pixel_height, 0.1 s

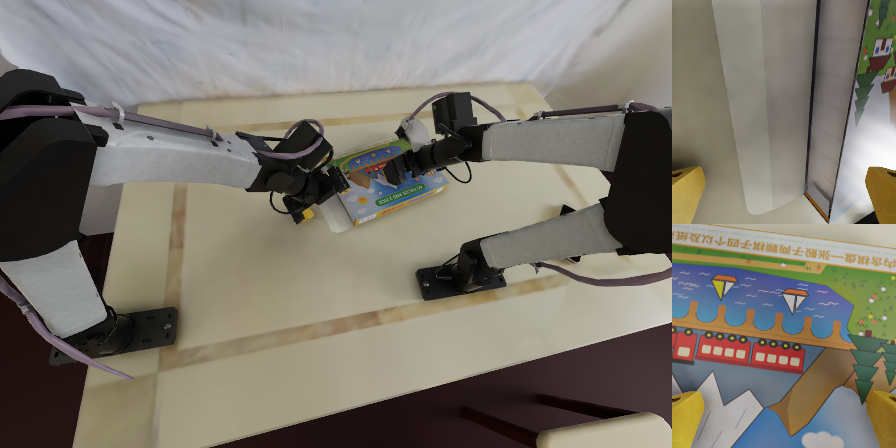R 222 513 435, -28 85 45, 83 -2 56, 94. L 20 527 321, 48 85 23, 76 -53 37, 93. Camera 567, 8 89 44, 100 -8 0

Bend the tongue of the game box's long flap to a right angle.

R403172041495498498500 L326201041500500500501
